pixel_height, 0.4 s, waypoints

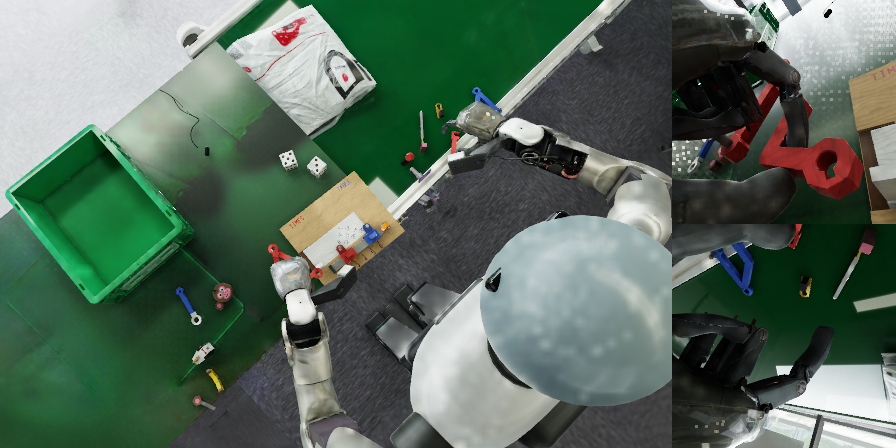R 304 1107 423, -25 97 2, -66 -18 73, 55, tips 96 90 104, 39 161 136, 15 103 70, -4 109 76, -20 105 68. L -79 1141 74, -4 100 -2, 34 -1 -94, 12, tips 91 -112 95, 40 -132 129, 15 -101 70, -3 -112 70, -17 -107 70. Camera 1236, -1 98 18, 100 1 0

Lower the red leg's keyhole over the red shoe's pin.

R455142129500500500504t500501500i500500500 L323257091501516499488t500500500i500500500m500500500
